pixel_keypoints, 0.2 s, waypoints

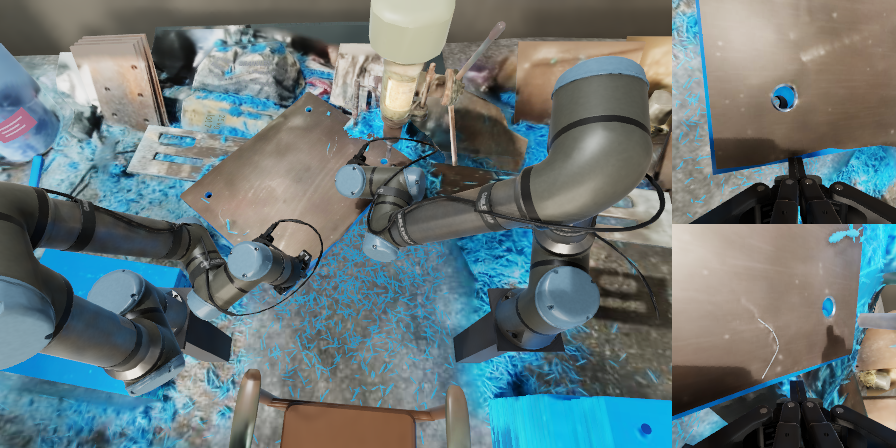R 170 -114 1139, 44 -7 89, 50 -80 -32, 1. L -89 135 1023, 25 20 95, 62 -78 0, 1. Camera 1005, -2 -45 -89

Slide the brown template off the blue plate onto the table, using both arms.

R543441500556445499558440501 L451572501469573501465579501
